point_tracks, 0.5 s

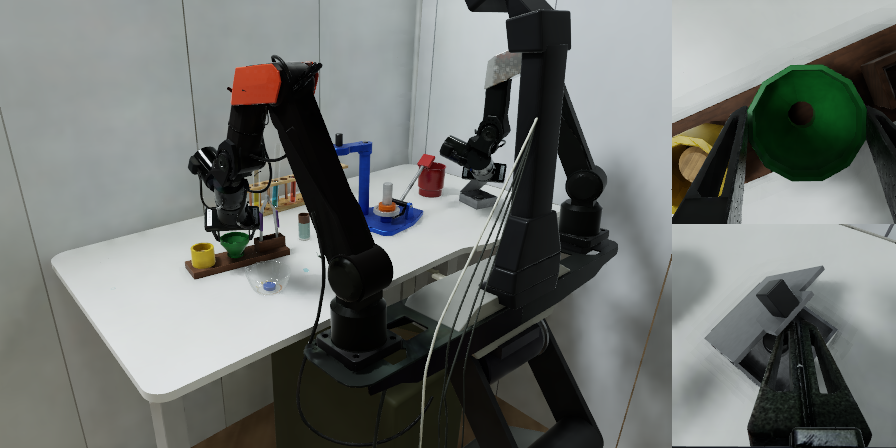R 412 -123 1381, 36 16 92, 91 14 -38, 0. L -216 28 1071, -12 53 84, 99 -4 17, 60. Camera 501, 0 -92 -39
0: (482.4, 167.7, 1.271)
1: (482.8, 178.6, 1.385)
2: (490.3, 179.4, 1.378)
10: (231.3, 205.3, 0.970)
11: (253.5, 236.3, 1.077)
12: (215.3, 238.0, 1.064)

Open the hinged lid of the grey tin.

0: (470.9, 153.7, 1.300)
1: (472.1, 165.4, 1.414)
2: (479.4, 166.2, 1.406)
10: (231.3, 205.3, 0.970)
11: (250.6, 236.4, 1.076)
12: (218.2, 237.9, 1.065)
